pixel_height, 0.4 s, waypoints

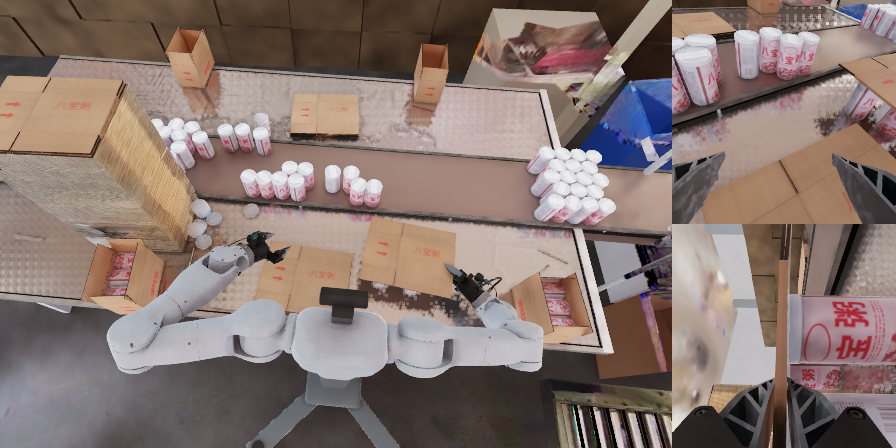R 424 1241 471, -66 1 76, 1 100 0, 5. L -180 1159 525, 58 56 59, 76 -12 -64, 82. Camera 1365, 1 89 46, 100 -1 0

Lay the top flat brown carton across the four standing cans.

R445267118500501500525 L280242207500500500501
